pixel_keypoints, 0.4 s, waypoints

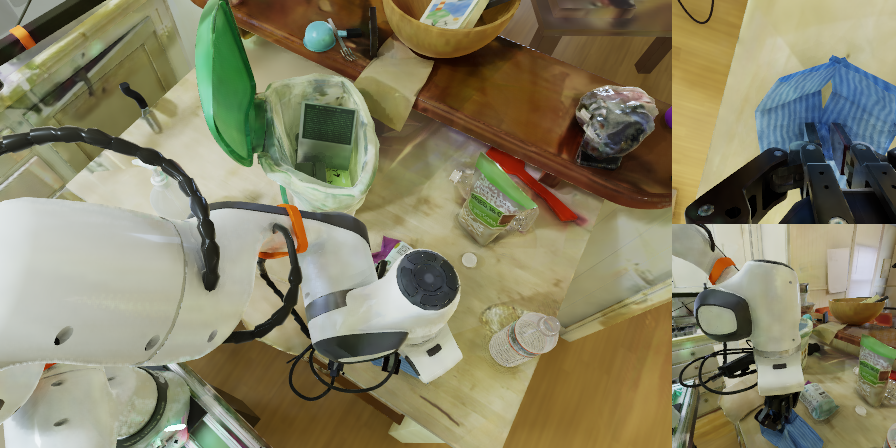R 100 208 766, 1 44 90, 25 -87 42, 12. Camera 840, 1 -45 -89

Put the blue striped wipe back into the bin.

R556538290549588328547569323
